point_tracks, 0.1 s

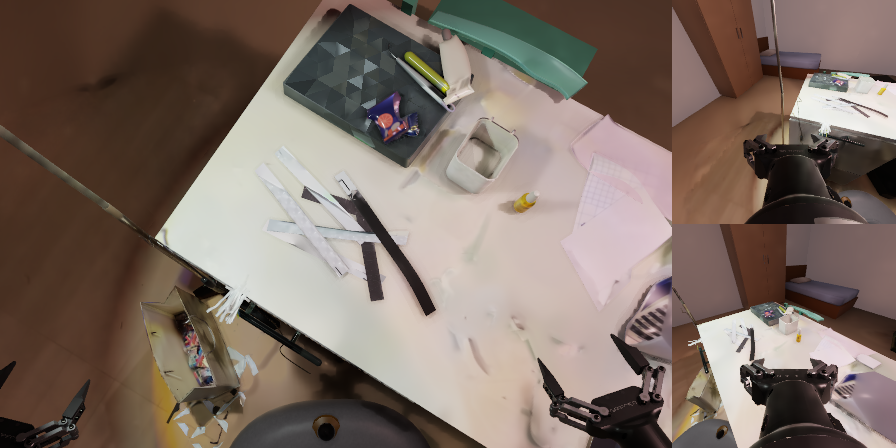R 315 161 711, -24 -62 75, 96 -29 7, 102. L -374 193 708, 17 -62 77, 97 22 -4, 102. Camera 890, 0 -23 -97
0: (633.3, 427.6, 0.622)
1: (531.3, 359.9, 0.707)
2: (616.6, 332.0, 0.715)
10: (-8.5, 456.8, 0.616)
11: (96.3, 381.1, 0.706)
12: (8.3, 359.7, 0.711)

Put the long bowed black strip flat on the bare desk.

0: (624.4, 422.6, 0.626)
1: (524.1, 356.3, 0.713)
2: (608.8, 328.7, 0.721)
